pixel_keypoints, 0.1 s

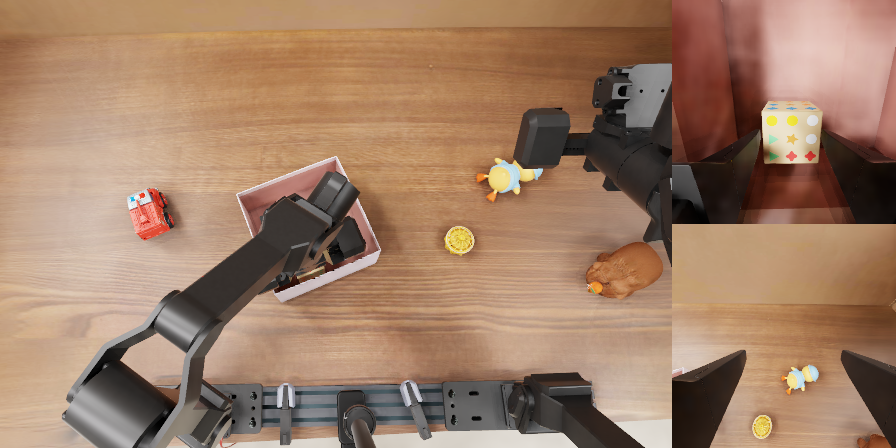R 291 -131 528, -2 -57 82, 100 -2 1, 86. L -50 65 751, -3 22 97, 92 -37 11, 57. Camera 787, 0 -31 -95

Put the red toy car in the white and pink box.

R795404500695339500781337500 L466534466493538472447566471
